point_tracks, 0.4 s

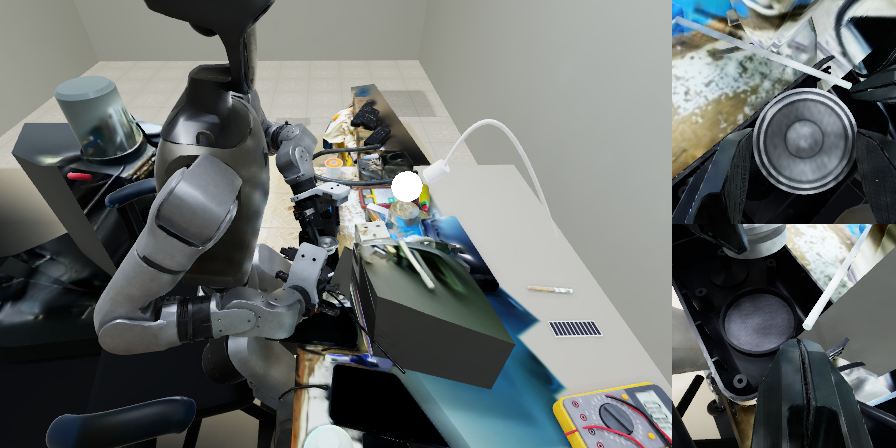R -26 108 670, 36 -13 92, 91 28 -32, 0. L -19 37 701, 35 92 15, -54 33 -78, 51. Camera 577, 1 -73 -68
0: (292.4, 302.2, 0.559)
1: (317.8, 279.5, 0.673)
2: (327.2, 283.0, 0.667)
10: (304.4, 185.9, 0.683)
11: (316.2, 249.6, 0.673)
12: (336.2, 236.3, 0.729)

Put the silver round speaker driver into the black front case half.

0: (291.1, 305.9, 0.560)
1: (316.0, 284.6, 0.675)
2: (325.4, 288.3, 0.668)
10: (303.1, 188.8, 0.679)
11: (314.9, 252.0, 0.672)
12: (332.1, 241.7, 0.717)
